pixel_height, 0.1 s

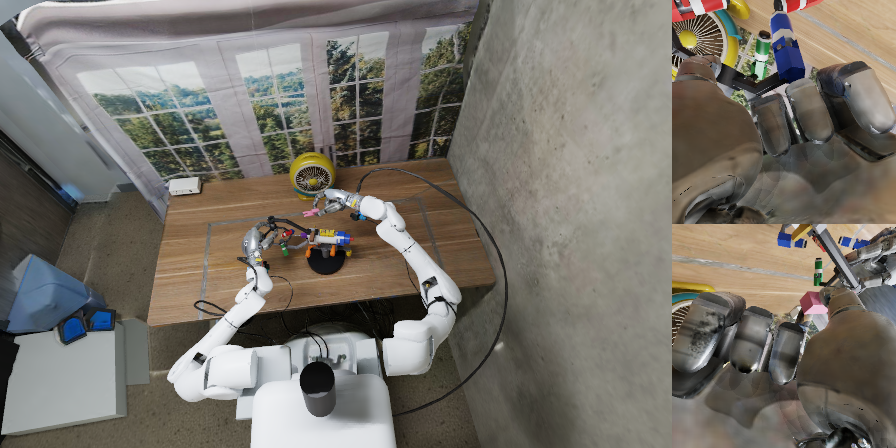R -93 1108 783, -70 68 -24, 19 -15 -97, 14, tips -33 -154 235, -33 -175 236, -11 -149 138, 8 -150 135, 27 -154 126. L -272 1198 762, 48 54 69, -82 0 57, 26, tips -53 149 232, -52 184 233, -27 152 133, -6 155 129, 17 164 122. Camera 1406, -1 84 55, 100 1 0

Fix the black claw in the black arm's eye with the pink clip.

R308208301503488492486r500500500 L273228210500500500474t500500500r500500500
